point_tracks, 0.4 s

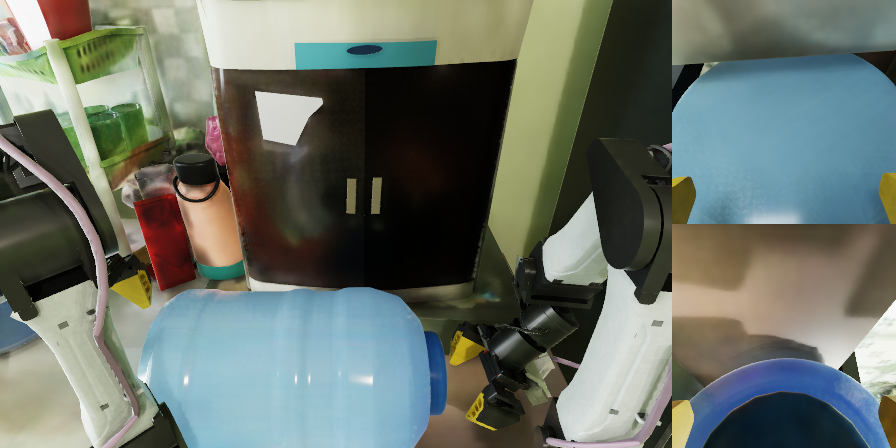R 198 248 646, -54 71 45, 1 54 -84, 94. L -296 145 596, 45 76 46, 7 -55 83, 94. Camera 645, -3 -85 -52
0: (523.1, 339.7, 0.592)
1: (455.7, 355.5, 0.694)
2: (475.7, 420.3, 0.598)
10: (63.0, 265.4, 0.540)
11: (144.9, 298.2, 0.643)
12: (105.5, 359.1, 0.548)

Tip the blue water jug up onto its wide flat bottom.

0: (522.7, 343.4, 0.590)
1: (454.3, 360.0, 0.690)
2: (472.8, 423.7, 0.591)
10: (63.0, 269.4, 0.540)
11: (146.2, 302.1, 0.641)
12: (109.3, 361.9, 0.543)
